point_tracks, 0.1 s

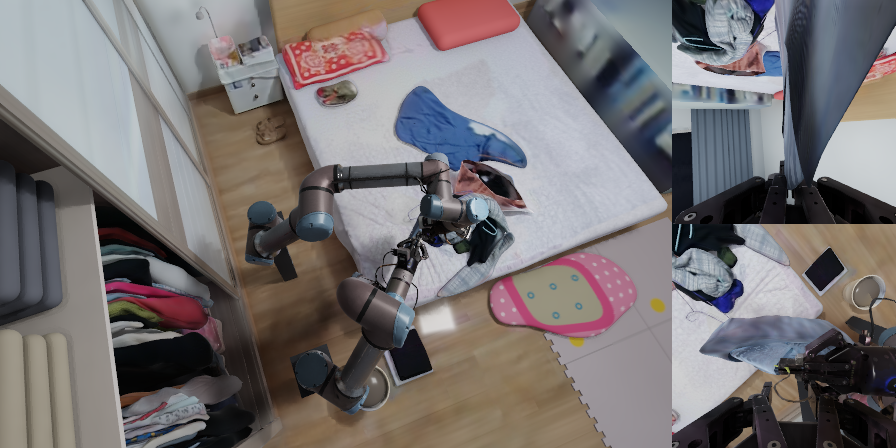R 335 26 1410, -31 22 92, -43 83 -35, 45. L 329 46 1477, 41 -81 42, -90 -42 7, 5. Camera 1977, 0 -38 -93
0: (442.2, 223.8, 1.299)
1: (427.1, 223.7, 1.422)
2: (421.1, 238.1, 1.399)
10: (408.7, 261.3, 1.428)
11: (415.8, 234.3, 1.478)
12: (421.6, 237.0, 1.477)

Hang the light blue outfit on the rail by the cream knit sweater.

0: (442.2, 223.8, 1.299)
1: (427.9, 222.0, 1.424)
2: (420.3, 239.9, 1.396)
10: (408.6, 261.3, 1.428)
11: (416.4, 234.5, 1.478)
12: (421.0, 236.7, 1.477)
